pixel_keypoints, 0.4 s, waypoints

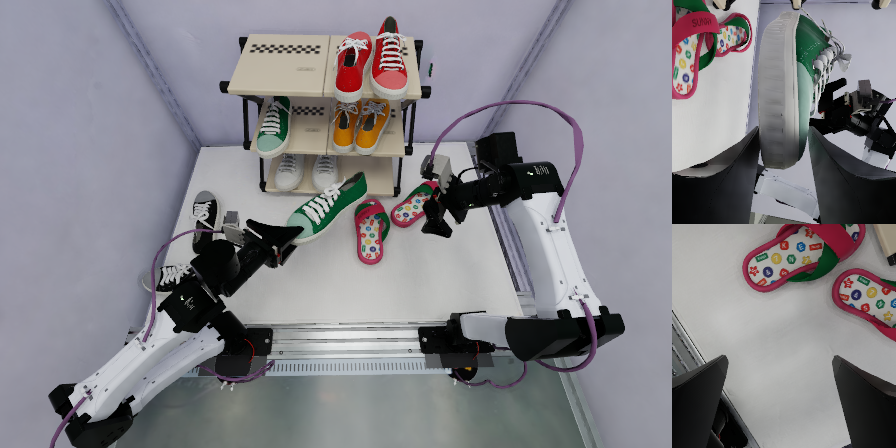R 232 -22 686, -58 12 80, 49 -74 46, 87. L -91 23 648, 56 -62 56, 16 -58 -80, 38. Camera 849, -1 -50 -86

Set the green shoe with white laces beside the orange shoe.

R656477515597505527619461519 L424566475442492506443500459
